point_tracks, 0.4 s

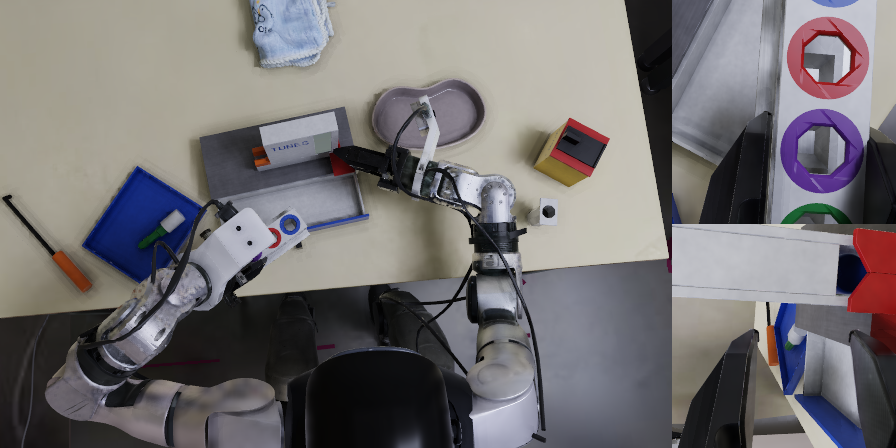R 11 -95 848, -93 -28 23, 22 5 97, 34. L -107 35 773, 42 -25 87, 58 81 -5, 30. Camera 921, 0 -15 -99
0: (424.6, 179.6, 0.820)
1: (339.5, 154.4, 0.821)
2: (347.4, 160.4, 0.874)
10: (196.7, 282.3, 0.669)
11: (265.5, 266.8, 0.772)
12: (243.3, 235.6, 0.775)

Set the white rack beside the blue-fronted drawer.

0: (424.6, 179.6, 0.820)
1: (339.5, 154.4, 0.821)
2: (347.3, 160.5, 0.874)
10: (254.8, 284.4, 0.671)
11: (315.4, 268.9, 0.772)
12: (308.1, 255.5, 0.775)
